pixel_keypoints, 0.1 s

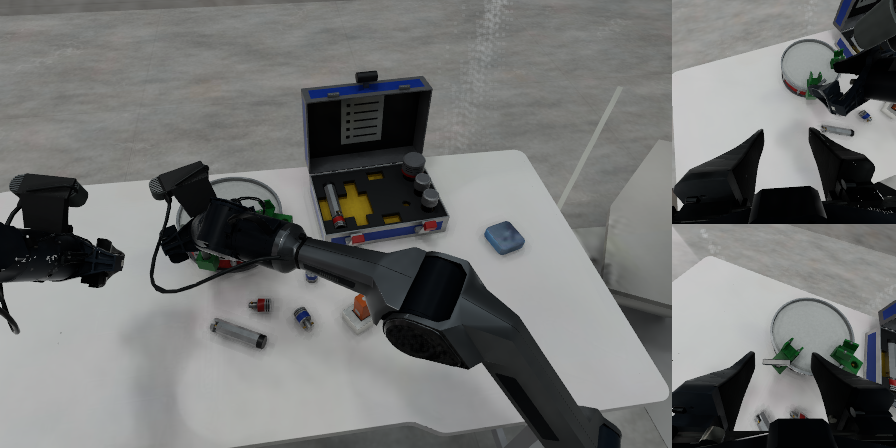R -216 10 754, -38 3 92, 85 -39 36, 71. L -330 47 634, 5 9 99, 99 10 -6, 56. Camera 723, 2 -65 -76

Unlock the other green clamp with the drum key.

R376511499336530496391493500 L200548500290556500234547500
